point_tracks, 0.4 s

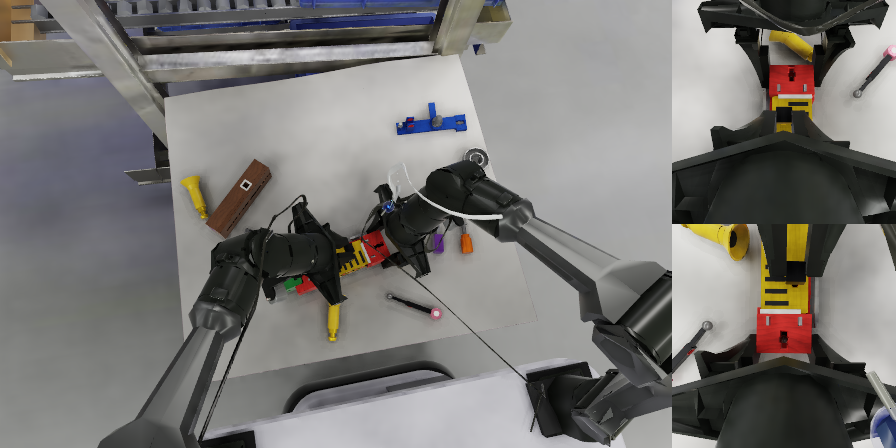R 79 38 749, -36 40 84, -39 -88 26, 50. L 12 43 698, 53 1 85, 38 89 -25, 14. Camera 750, 1 -27 -96
0: (417.3, 217.3, 0.648)
1: (390.1, 264.3, 0.740)
2: (373.4, 228.2, 0.758)
10: (298.8, 253.7, 0.596)
11: (347.4, 259.9, 0.693)
12: (339.4, 240.9, 0.702)

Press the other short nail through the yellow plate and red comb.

0: (417.3, 217.5, 0.648)
1: (385.0, 253.5, 0.745)
2: (378.3, 238.9, 0.753)
10: (298.5, 254.4, 0.599)
11: (345.5, 256.1, 0.698)
12: (340.8, 245.0, 0.703)
